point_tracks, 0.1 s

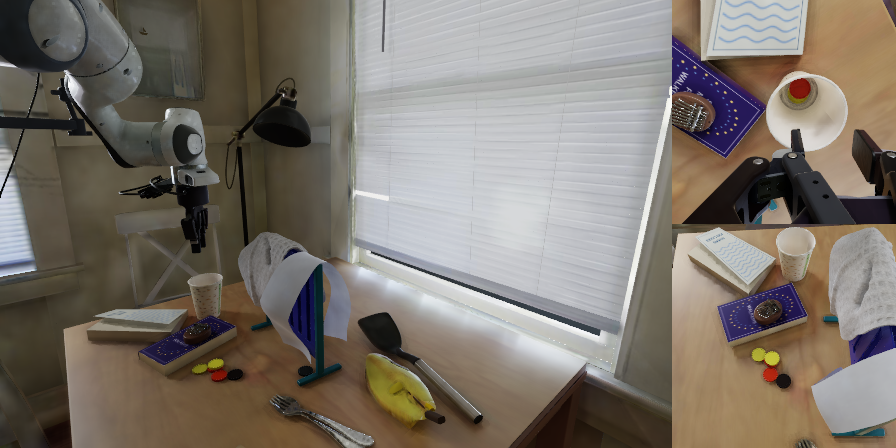R -364 59 945, 1 96 27, -6 -26 96, 41. Camera 481, -1 -97 -24
0: (193.7, 201.9, 0.913)
1: (195.0, 250.1, 0.915)
2: (202.4, 242.6, 0.975)

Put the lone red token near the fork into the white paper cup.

0: (191.5, 200.9, 0.903)
1: (192.4, 249.6, 0.903)
2: (199.8, 242.6, 0.962)
